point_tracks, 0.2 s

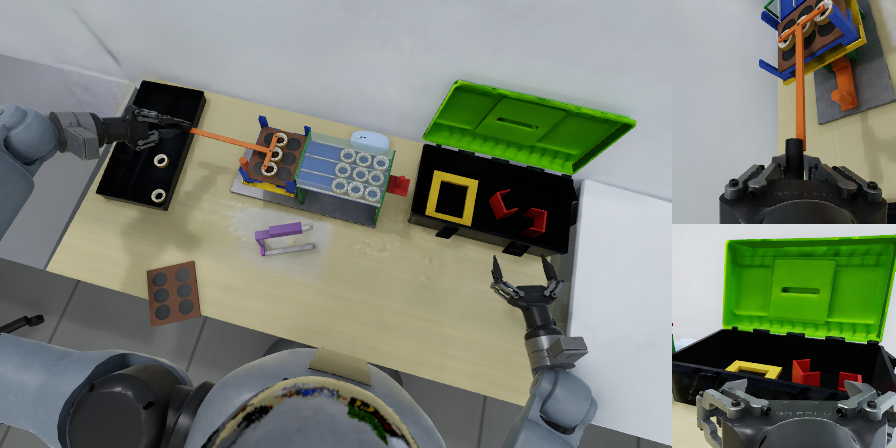R 403 68 852, -2 -84 55, 100 -2 1, 103. L -362 -228 888, 62 -25 74, -22 86 47, 20. Camera 948, 0 -31 -95
0: (533.9, 306.2, 0.787)
1: (489.8, 255.2, 0.852)
2: (545.1, 254.0, 0.853)
10: (126.4, 128.8, 0.799)
11: (179.5, 133.9, 0.898)
12: (180.0, 117.0, 0.879)

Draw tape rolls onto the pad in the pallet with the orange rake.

10: (117.6, 126.4, 0.801)
11: (171.5, 127.4, 0.895)
12: (171.6, 118.9, 0.885)
